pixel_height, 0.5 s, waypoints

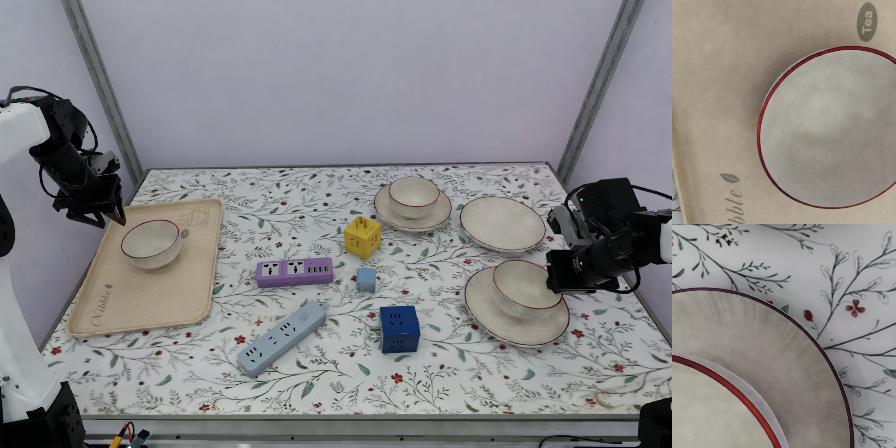R 372 578 481, -11 90 42, 99 9 6, 5. L -445 517 602, 8 98 17, 99 -9 8, 39. Camera 654, -2 66 75, 100 2 0

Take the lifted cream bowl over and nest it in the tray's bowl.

R538248158506499501495 L130201204504520500501
